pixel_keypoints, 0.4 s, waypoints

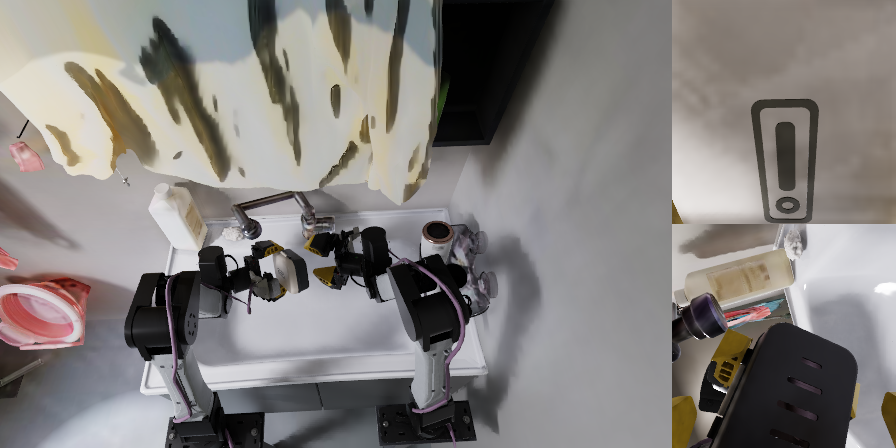R -57 90 998, -93 -8 35, 19 72 67, 94. L -138 109 1011, 87 -25 42, 13 95 30, 91. Camera 985, -1 -54 -84

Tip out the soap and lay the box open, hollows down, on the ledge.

R521566488470534460475587462 L393580472444575469439536442
